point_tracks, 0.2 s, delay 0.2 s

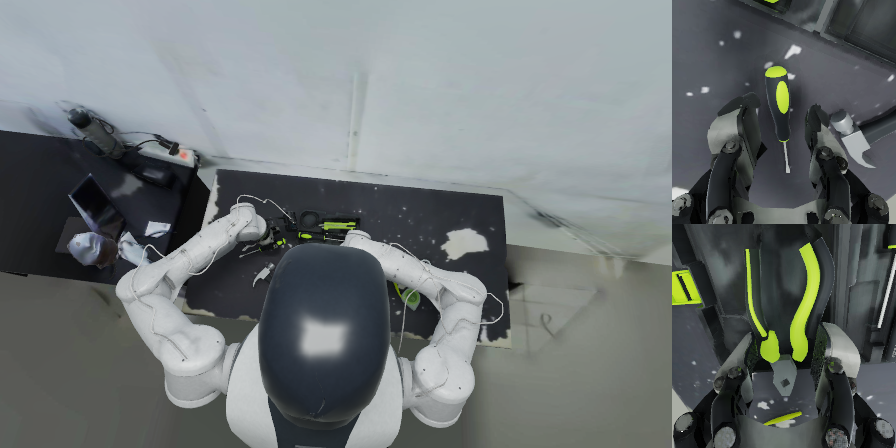R 4 144 1198, -24 28 93, 21 -92 33, 50. L -224 61 1227, 22 27 94, 26 91 -32, 37. Camera 1252, 1 -33 -94
0: (345.8, 257.7, 1.087)
1: (335.0, 273.5, 1.186)
2: (339.1, 254.8, 1.210)
10: (261.6, 232.5, 1.115)
11: (277.0, 247.7, 1.218)
12: (273.9, 233.5, 1.237)

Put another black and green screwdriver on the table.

0: (377.8, 244.6, 1.085)
1: (364.1, 257.2, 1.190)
2: (367.9, 244.8, 1.205)
10: (279.3, 224.5, 1.104)
11: (292.6, 241.7, 1.205)
12: (291.9, 226.9, 1.224)
